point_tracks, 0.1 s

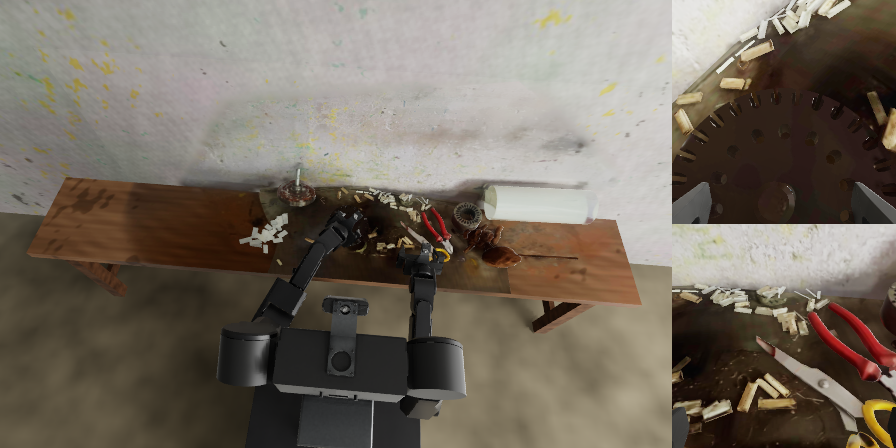R 275 87 1330, 9 -61 78, 99 10 -3, 99. L 50 -1 1436, 40 -31 86, 66 75 -4, 70. Camera 1327, 1 -50 -87
0: (421.3, 276.1, 1.236)
1: (400.6, 248.4, 1.332)
2: (436.4, 252.0, 1.328)
10: (336.5, 234.7, 1.332)
11: (358.2, 233.0, 1.434)
12: (341.6, 214.3, 1.438)

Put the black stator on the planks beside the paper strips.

10: (337.6, 234.4, 1.340)
11: (359.0, 232.6, 1.442)
12: (342.4, 213.9, 1.445)
